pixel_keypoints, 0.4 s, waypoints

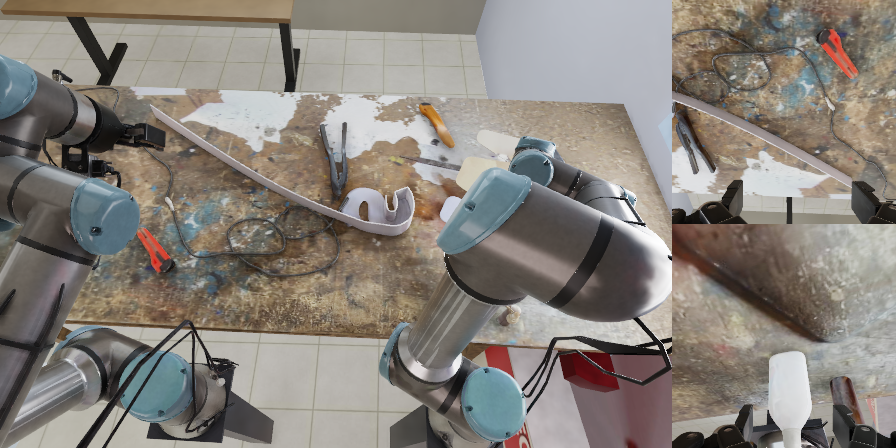R 365 117 984, -20 92 33, 95 27 -16, 68. L -360 -143 746, 4 2 100, -100 -2 4, 88. Camera 993, 0 -50 -86

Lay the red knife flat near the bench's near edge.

R673486489632547490678567488
